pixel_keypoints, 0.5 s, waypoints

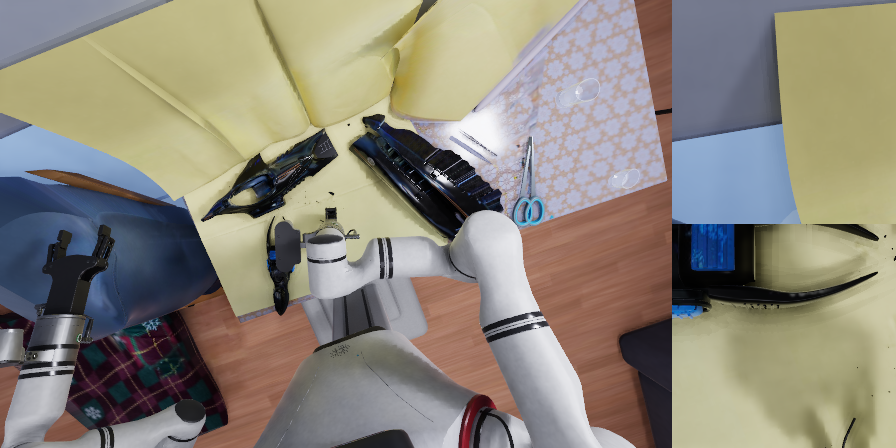R -10 -5 741, 0 -17 98, -3 -98 -17, 18. L -441 22 511, -13 -90 42, 99 -13 1, 63. Camera 749, 0 17 -99

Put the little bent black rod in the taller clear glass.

R495510511496505508496488510
